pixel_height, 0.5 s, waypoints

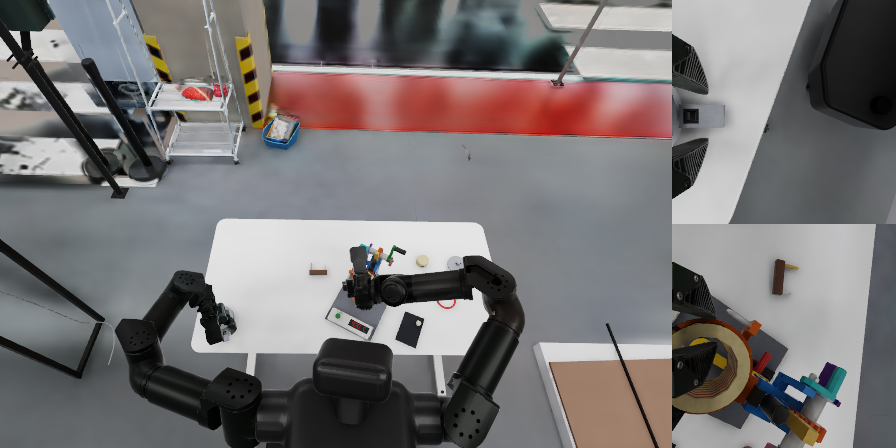R 87 1188 558, -5 86 50, 99 0 10, 24. L -381 1384 439, 6 99 -16, -94 0 -34, 43. Camera 1399, 2 83 56, 100 -2 0

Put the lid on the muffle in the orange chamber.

R354284214 L224334019500500500457
